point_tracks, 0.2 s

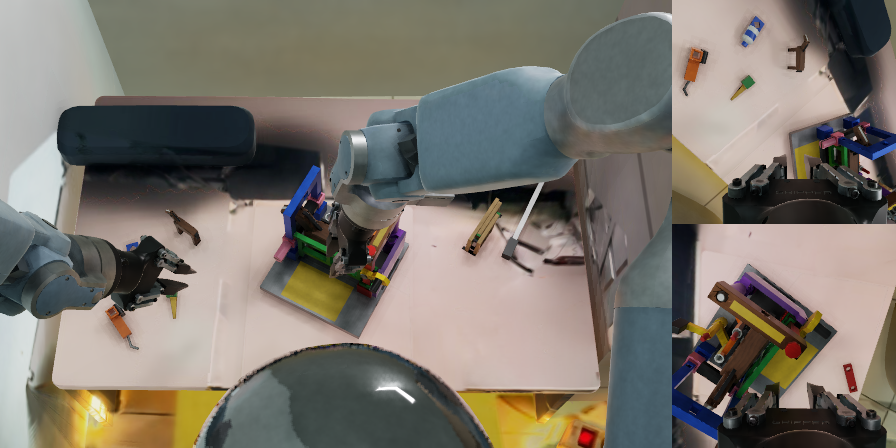R -5 55 1173, -24 43 87, 14 90 -41, 30. L -196 71 1121, 41 11 91, 52 -85 -13, 21. Camera 1215, 0 -43 -90
0: (355.3, 226.1, 1.069)
1: (330.0, 247.2, 1.184)
2: (334.8, 280.6, 1.163)
10: (129.4, 272.6, 1.012)
11: (194.2, 264.7, 1.119)
12: (179.0, 290.6, 1.124)

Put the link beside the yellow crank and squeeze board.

0: (343.6, 251.8, 1.062)
1: (319.7, 272.8, 1.176)
2: (328.2, 306.6, 1.155)
10: (129.3, 272.3, 1.012)
11: (194.5, 264.1, 1.118)
12: (178.8, 290.8, 1.124)
